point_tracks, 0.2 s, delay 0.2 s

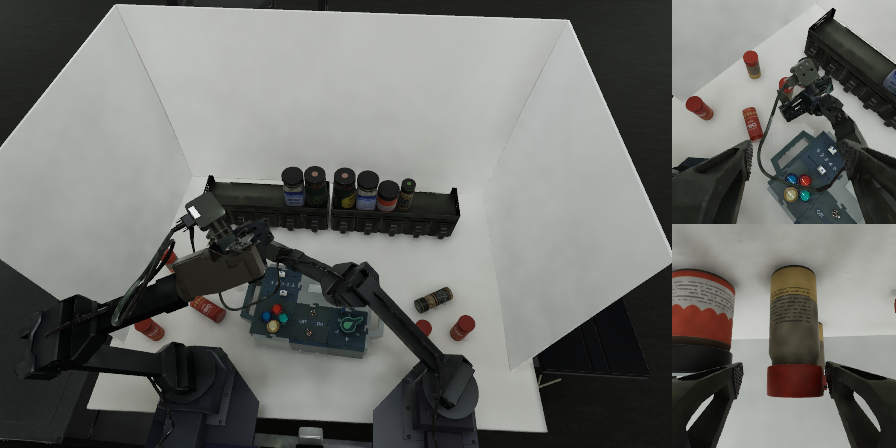R -356 90 1139, -80 15 58, -23 82 -52, 65. L -217 47 737, -45 -5 89, 76 -55 35, 66. Camera 1096, 0 -54 -84
0: (243.3, 249.6, 1.069)
1: (222.5, 242.2, 1.161)
2: (211.4, 266.7, 1.116)
10: (237.1, 256.0, 0.630)
11: (242.6, 235.9, 0.752)
12: (204.3, 261.4, 0.722)

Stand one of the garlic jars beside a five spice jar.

0: (241.7, 251.4, 1.065)
1: (216.6, 253.0, 1.140)
2: (214.0, 258.8, 1.129)
10: (237.0, 255.9, 0.630)
11: (242.6, 235.9, 0.752)
12: (204.1, 261.4, 0.722)
